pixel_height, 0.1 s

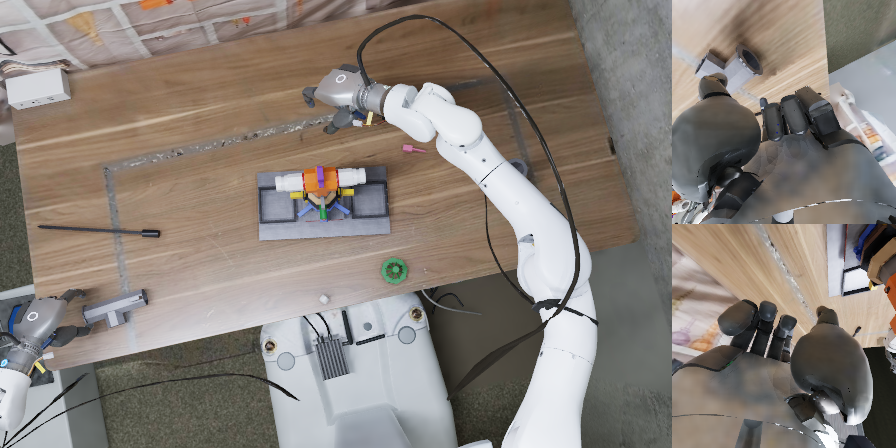R -28 1147 421, -21 98 -7, 50 4 -87, 49, tips -55 -130 241, -52 -191 240, -11 -127 172, 11 -127 167, 23 -134 139. L -574 1306 12, 4 100 3, -31 -1 95, 59, tips -80 131 220, -79 203 222, -32 148 127, -13 151 125, 2 166 111. Camera 1384, 0 99 16, 100 0 0

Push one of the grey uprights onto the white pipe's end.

R323116237500500500501t500500500i500500500 L083315077501500499502t500501500i500500500r500500500
